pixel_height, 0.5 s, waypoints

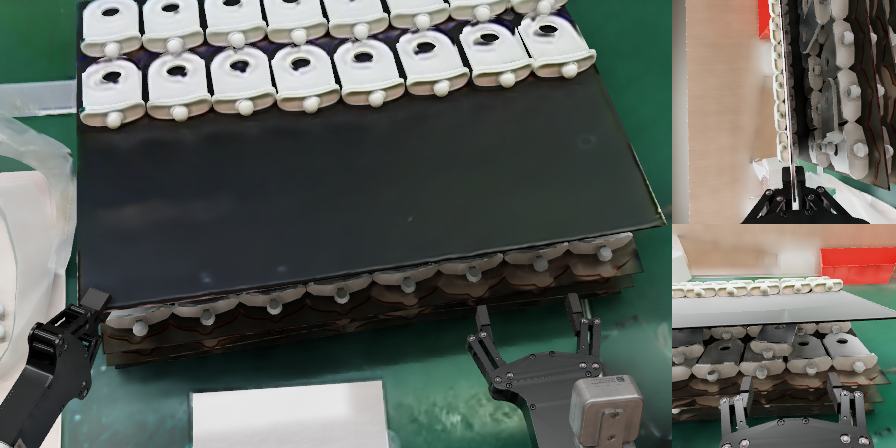R 163 804 286, -14 11 98, 99 -2 14, 70. L -193 765 283, 38 17 91, 3 98 -20, 4. Camera 905, 0 91 42, 100 0 0

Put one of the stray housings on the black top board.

R489315103501520503501 L097306141500500500496
